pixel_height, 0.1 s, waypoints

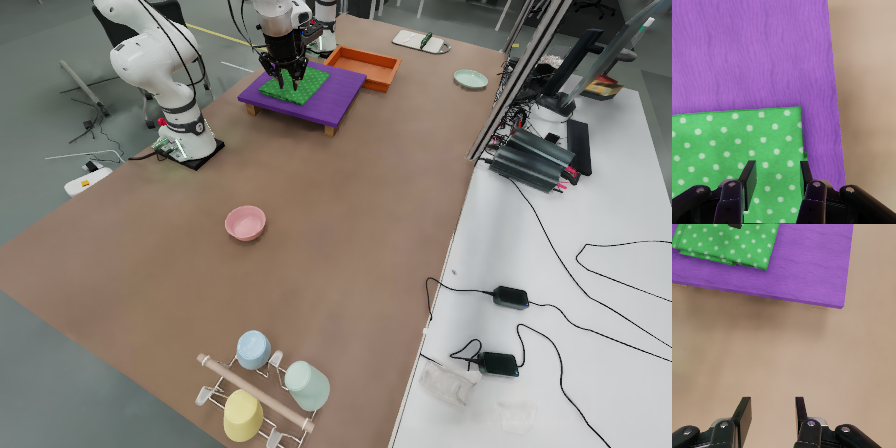R -119 461 841, 6 96 26, 99 -2 -17, 40. L -128 564 1132, -2 100 -2, -45 -3 -89, 41. Camera 771, 5 82 57, 100 -6 0

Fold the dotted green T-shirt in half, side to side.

R289082320504494501500 L293077194503495501499
